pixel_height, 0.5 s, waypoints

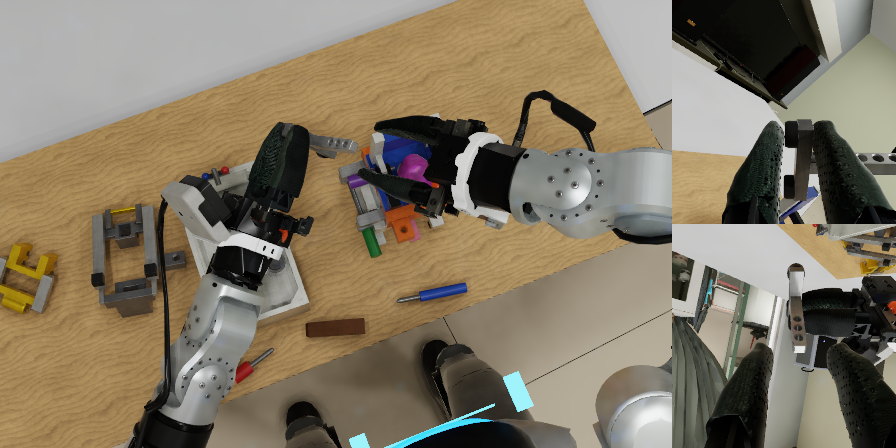R 37 660 240, -76 53 38, -34 17 -93, 33. L -41 705 270, 34 -18 92, 59 -72 -36, 16. Camera 951, 0 97 26, 100 0 0

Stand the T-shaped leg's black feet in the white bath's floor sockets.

R365150286500500500499 L292139254503501500484
